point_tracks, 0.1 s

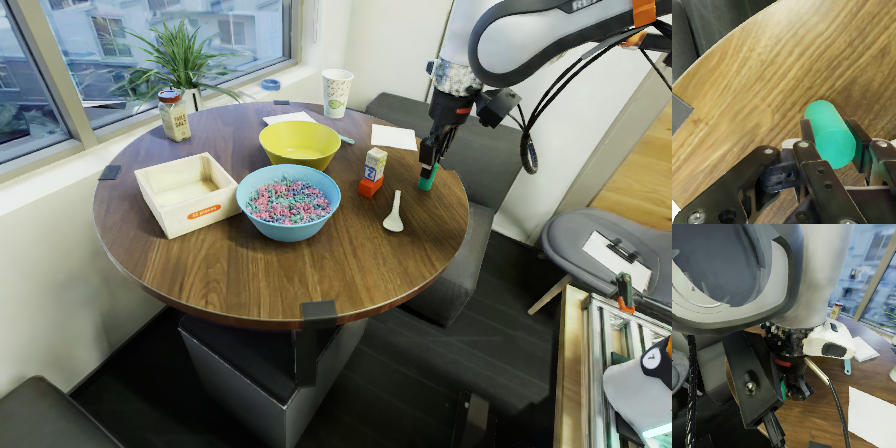R 197 -114 687, -9 75 66, -60 49 -63, 28. Camera 394, 10 -75 -66
0: (447.4, 114.8, 0.608)
1: (434.3, 165.6, 0.703)
2: (424.7, 174.4, 0.672)

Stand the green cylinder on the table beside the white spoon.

0: (445.3, 114.0, 0.609)
1: (429.9, 167.4, 0.695)
2: (425.8, 171.1, 0.682)
